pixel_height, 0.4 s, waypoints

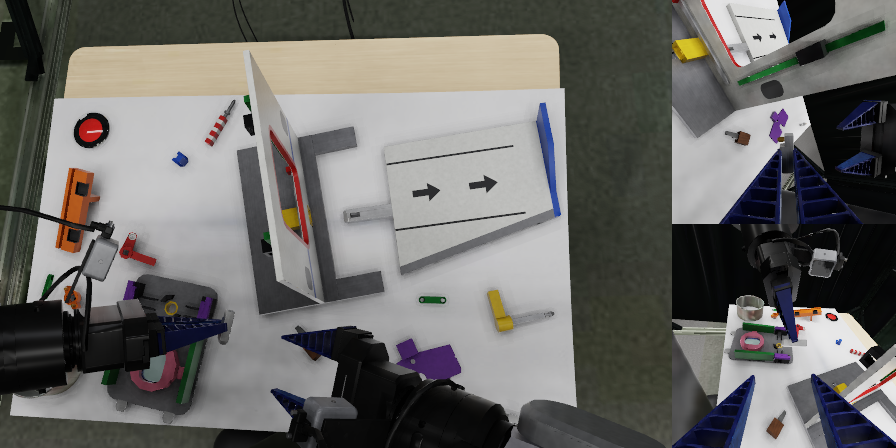R -140 645 -12, -89 36 29, 23 -20 95, 57. L -225 674 33, 87 46 18, 50 -82 -28, 13. Camera 856, -13 97 21, 99 13 0

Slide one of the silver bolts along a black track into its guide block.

R284366210500500500501 L229347190499502491487
